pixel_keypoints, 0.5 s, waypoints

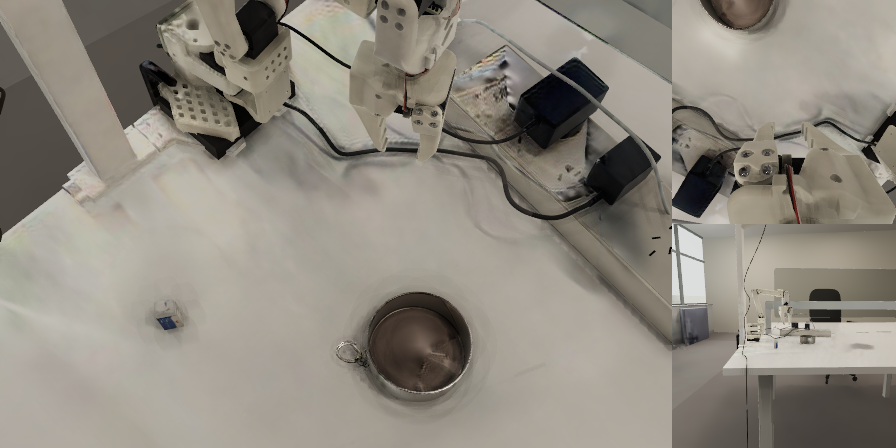R 54 -59 523, 0 48 88, -96 -26 14, 23. Camera 530, 0 -46 -89

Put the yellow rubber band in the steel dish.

R573086627593187613540208593
